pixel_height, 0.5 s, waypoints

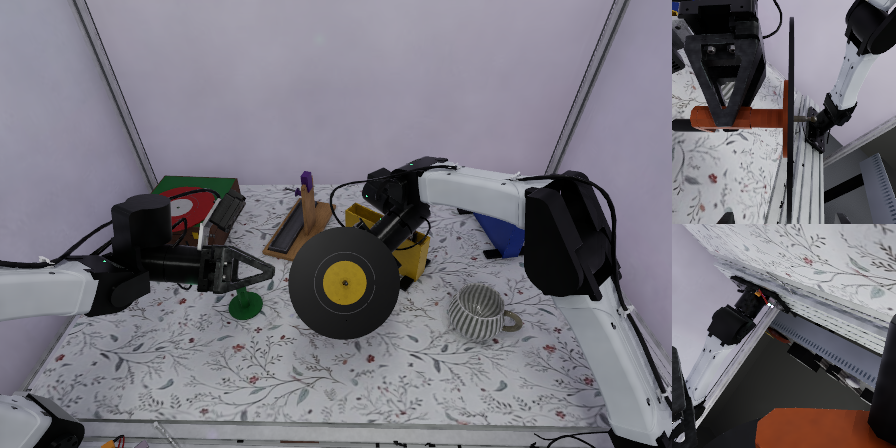R -2 493 430, -74 38 -55, 66 59 -47, 20. L -117 433 393, 99 16 1, 12 -69 -71, 44. Camera 654, -1 65 76, 100 2 0

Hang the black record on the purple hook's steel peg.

R341278161500500500480 L281272222502502500499
